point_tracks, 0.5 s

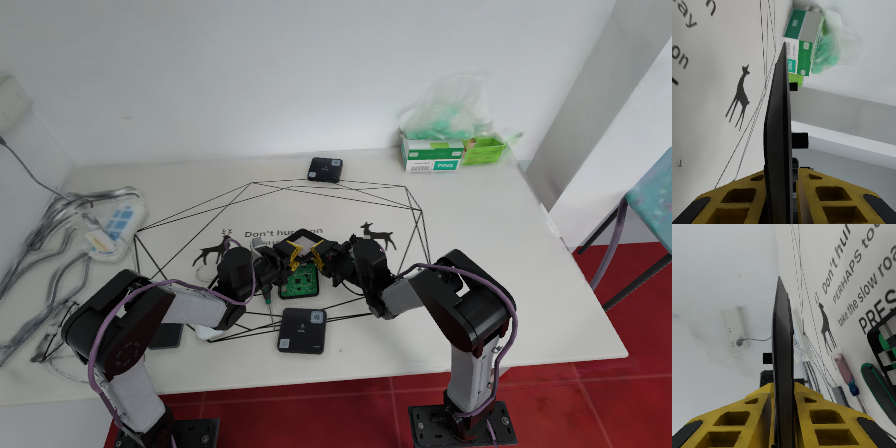R -51 69 874, -77 -33 55, 5 82 57, 12. L -98 68 878, 67 -44 60, -3 -82 -58, 12. Camera 846, -3 -63 -77
0: (353.7, 270.8, 0.808)
1: (315.0, 246.4, 0.865)
2: (316.1, 256.3, 0.883)
10: (258.9, 276.3, 0.806)
11: (296.4, 245.9, 0.869)
12: (297.6, 255.7, 0.887)

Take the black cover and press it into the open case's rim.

0: (353.1, 270.2, 0.808)
1: (314.7, 247.5, 0.867)
2: (315.4, 253.6, 0.879)
10: (259.0, 276.3, 0.806)
11: (297.0, 247.9, 0.872)
12: (297.8, 254.1, 0.883)
